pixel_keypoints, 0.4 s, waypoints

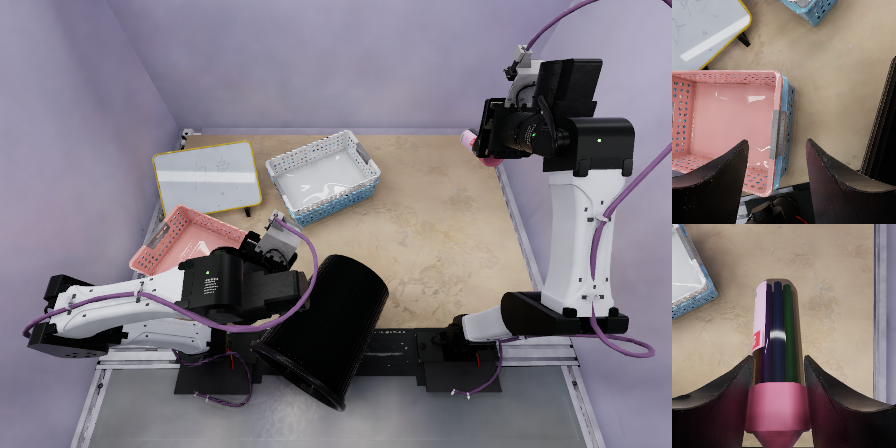R 303 -161 624, -2 -38 92, 100 -1 2, 41. L -155 77 643, 0 -41 91, 86 46 21, 48. Camera 857, 0 -48 -87

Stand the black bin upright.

R683392509645376507655376506 L408636453450590451423552447
